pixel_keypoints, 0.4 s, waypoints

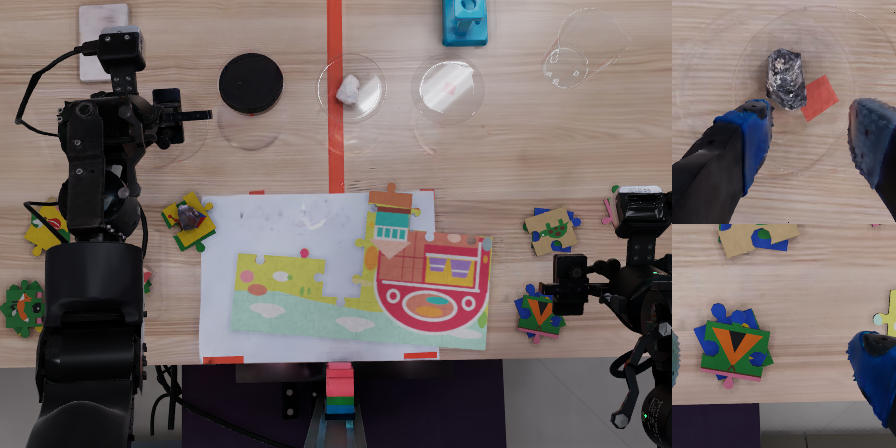R 283 47 723, 2 -16 99, 100 -1 -3, 67. L -220 -134 816, 0 -24 97, 100 -7 -1, 29. Camera 848, 0 -11 -99

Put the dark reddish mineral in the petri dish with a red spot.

R808611500722566500799565500 L276428476349428476304392480
